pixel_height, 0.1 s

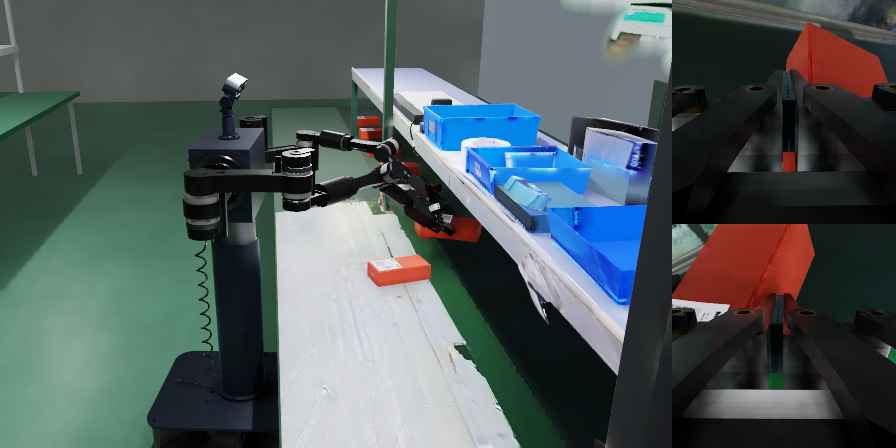R 379 764 2032, 74 60 31, 6 40 -91, 0. L 417 752 2146, 74 53 -42, -23 -38 -90, 0. Base. Camera 873, 0 34 94, 100 0 0

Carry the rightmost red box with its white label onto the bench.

B494492489
